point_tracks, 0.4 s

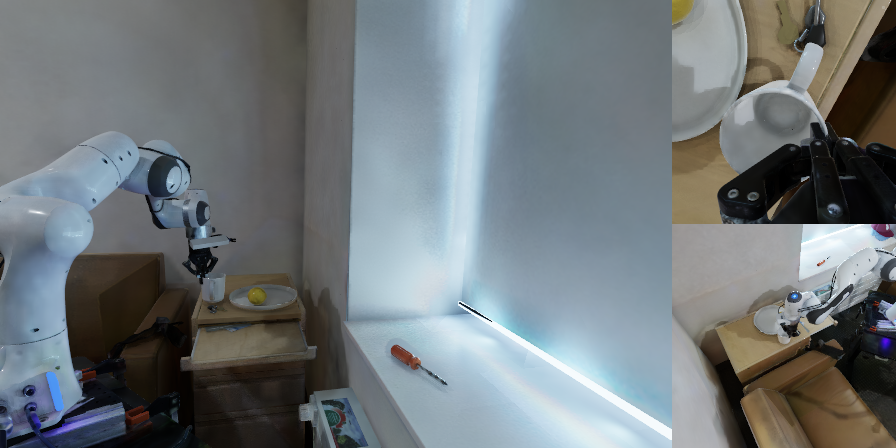R -504 214 1486, 3 99 16, -80 12 -59, 6. Camera 550, 2 -99 -13
0: (199.6, 249.7, 1.466)
1: (205.8, 280.0, 1.493)
2: (198.9, 281.4, 1.478)

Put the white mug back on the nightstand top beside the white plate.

0: (201.3, 250.6, 1.478)
1: (206.7, 280.8, 1.504)
2: (201.4, 281.9, 1.492)
